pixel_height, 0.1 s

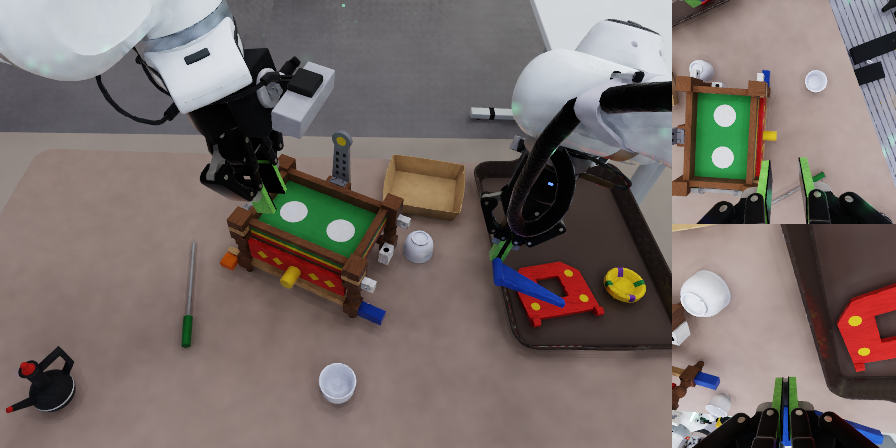R 249 638 458, -28 92 -27, 94 20 -27, 7. L -78 438 398, 26 96 -8, -33 1 -94, 29. Camera 743, 0 78 63, 100 0 0

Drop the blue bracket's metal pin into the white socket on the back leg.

R492246121490508504493 L287182320501510494501
